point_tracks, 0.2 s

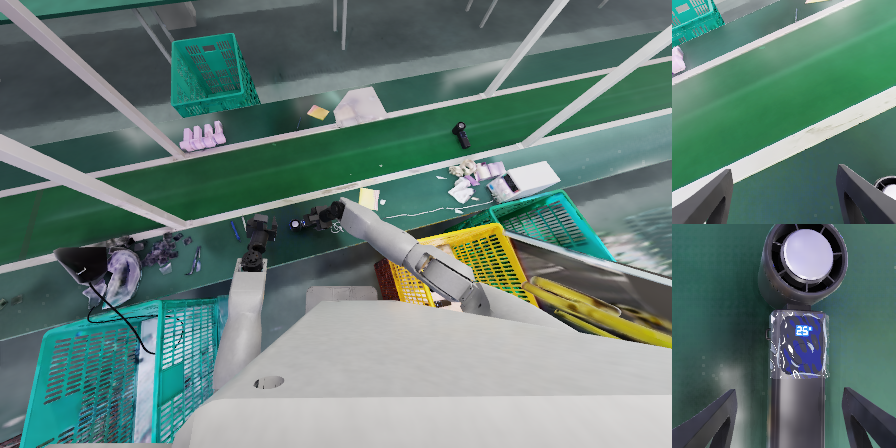R -107 -13 920, -61 24 76, -27 -96 8, 62. L -287 -26 770, -3 -75 66, 96 17 24, 61. Base. Camera 919, 1 -33 -94
0: (328.3, 214.7, 0.829)
1: (316.3, 229.4, 0.917)
2: (311.9, 213.3, 0.923)
10: (258.8, 241.2, 0.691)
11: (276.1, 219.3, 0.780)
12: (255.3, 215.8, 0.761)
base: (0.000, 0.000, 0.000)

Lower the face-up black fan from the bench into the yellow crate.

0: (325.0, 216.4, 0.844)
1: (313.5, 230.8, 0.931)
2: (309.2, 215.1, 0.938)
10: (258.8, 241.2, 0.691)
11: (276.2, 219.3, 0.780)
12: (255.2, 215.7, 0.760)
